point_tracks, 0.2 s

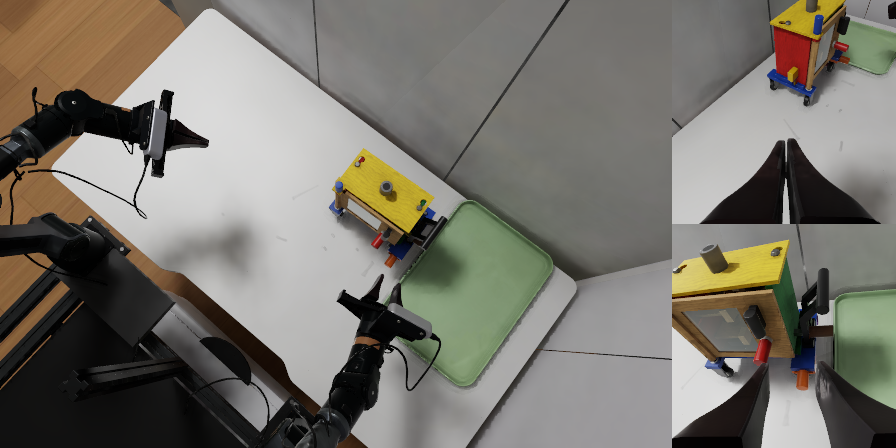R 101 120 989, 31 -71 63, 86 49 12, 33. L -258 -156 971, 85 15 51, -5 98 -21, 2. Camera 1191, 0 -22 -98
0: (371.4, 338.7, 0.914)
1: (376.2, 279.3, 0.986)
2: (399.6, 292.2, 0.992)
10: (134.5, 126.6, 0.910)
11: (200.0, 147.8, 0.969)
12: (201.2, 136.7, 0.974)

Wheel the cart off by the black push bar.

done
